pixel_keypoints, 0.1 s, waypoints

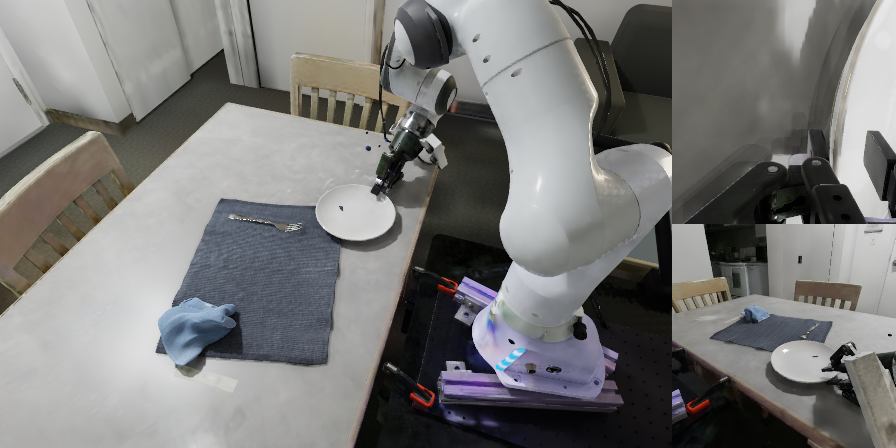R 108 -82 1066, -51 86 -4, -38 -26 -89, 28. Camera 741, 0 -69 -72

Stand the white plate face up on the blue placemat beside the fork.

R562399496541462501535452494
